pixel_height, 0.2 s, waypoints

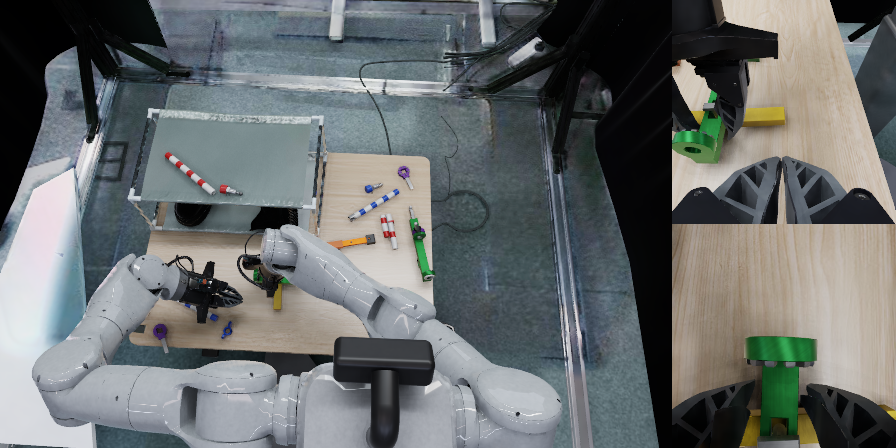R -178 1276 375, -28 96 1, 6 0 100, 37. L -247 1221 302, 71 70 -5, -6 -1 -100, 0. Camera 1304, 0 92 38, 100 0 0

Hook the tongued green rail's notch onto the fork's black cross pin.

R270278029500500500501 L223296105501499501500
